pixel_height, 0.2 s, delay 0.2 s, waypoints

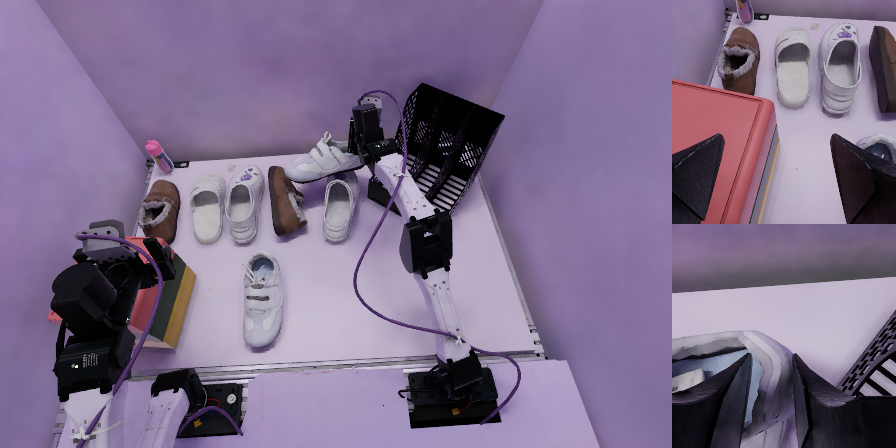R 47 759 760, -10 50 86, 99 13 4, 30. L -401 612 324, -18 24 96, 98 1 18, 82. Camera 924, -2 85 53, 100 3 0

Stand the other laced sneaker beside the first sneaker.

R359138184505500503470 L144252312500500500500
